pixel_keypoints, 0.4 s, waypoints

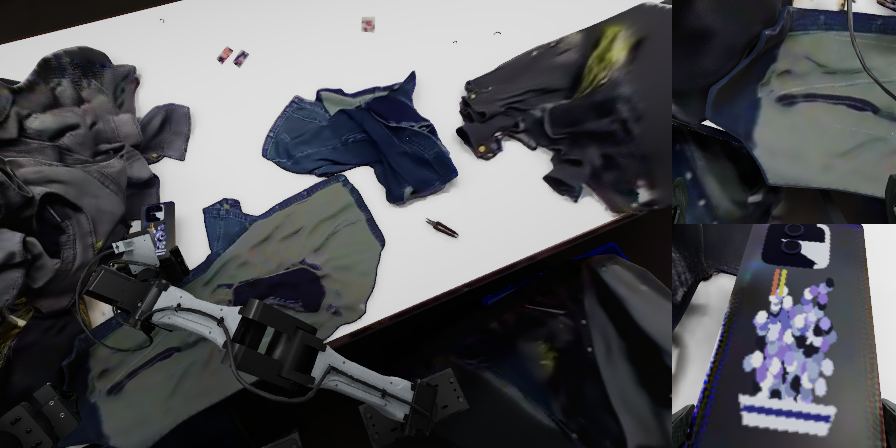R -403 74 814, -30 -42 85, 93 -31 18, 81. L -421 281 504, -26 11 96, 76 -59 27, 98. Camera 826, 0 -43 -90

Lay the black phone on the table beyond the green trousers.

R323548455311507455341496452 L145863500
